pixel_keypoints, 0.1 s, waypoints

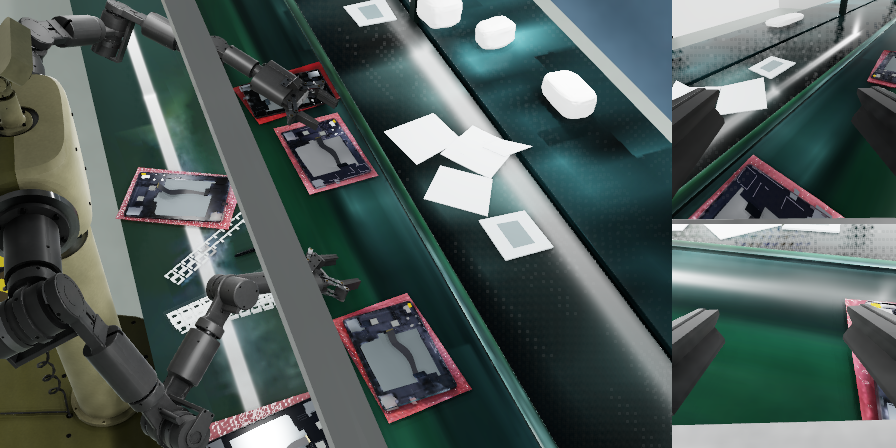R 24 107 1885, 75 -6 66, 57 58 -59, 75. L -20 -266 2055, 83 54 -14, -51 65 -56, 78. Base. Head 0 47. Camera 1486, 0 -70 -71

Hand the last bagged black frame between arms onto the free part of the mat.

R470585505498557506524598504 L452302500481356500502322500 B500500500
